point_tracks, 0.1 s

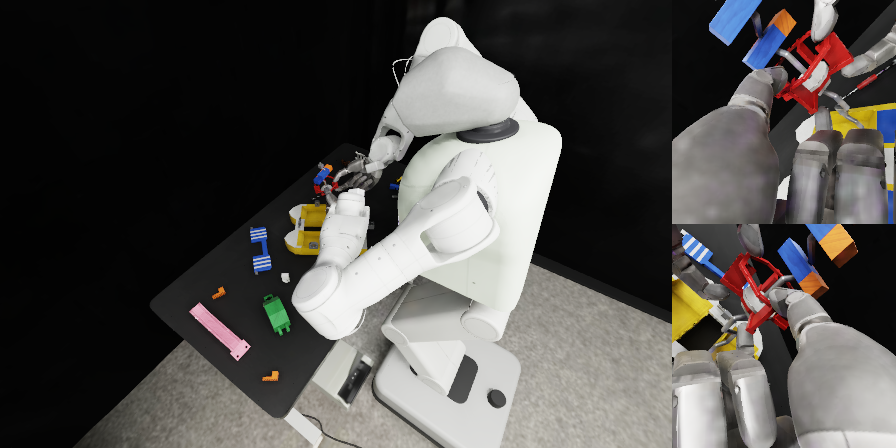R 3 -140 1065, -89 44 -15, -17 -61 -77, 30, tips -46 -77 197, -45 -117 199, -24 -79 96, -4 -83 91, 16 -88 80. L -24 -104 1043, -18 -76 63, 15 61 78, 42, tips -47 69 199, -47 122 199, -25 76 100, -5 79 94, 14 83 85. Camera 935, 0 -67 -74
0: (366.4, 170.5, 1.083)
1: (337.9, 189.4, 1.084)
2: (335.6, 179.4, 1.046)
3: (-0.046, -0.077, 0.197)
4: (-0.045, -0.117, 0.199)
5: (-0.024, -0.079, 0.096)
6: (-0.004, -0.083, 0.091)
7: (0.016, -0.088, 0.080)
10: (335.2, 219.9, 0.968)
11: (330.5, 200.0, 1.067)
12: (327.4, 187.7, 1.019)
13: (-0.047, 0.069, 0.199)
14: (-0.047, 0.122, 0.199)
15: (-0.025, 0.076, 0.100)
16: (-0.005, 0.079, 0.094)
17: (0.014, 0.083, 0.085)

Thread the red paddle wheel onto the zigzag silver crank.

0: (366.4, 170.5, 1.083)
1: (337.6, 187.9, 1.078)
2: (336.0, 180.9, 1.052)
10: (335.0, 219.6, 0.968)
11: (330.3, 199.5, 1.067)
12: (327.3, 187.6, 1.020)
